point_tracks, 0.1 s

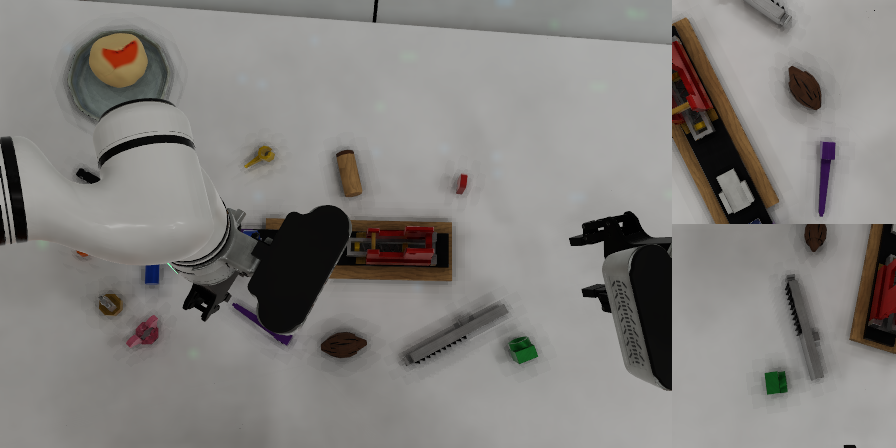R 235 38 803, -29 4 96, -24 -97 -3, 42. L -102 53 827, -1 21 98, -51 84 -19, 21. Camera 910, 0 -21 -98
0: (679.9, 265.8, 0.688)
1: (600.5, 297.5, 0.804)
2: (584.8, 232.5, 0.802)
10: (212.7, 258.5, 0.709)
11: (216.7, 298.6, 0.823)
12: (239.9, 261.5, 0.830)

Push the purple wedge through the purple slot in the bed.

0: (680.3, 265.9, 0.688)
1: (600.6, 297.5, 0.804)
2: (585.1, 232.5, 0.801)
10: (235.8, 282.7, 0.723)
11: (237.9, 319.1, 0.836)
12: (260.5, 283.2, 0.844)
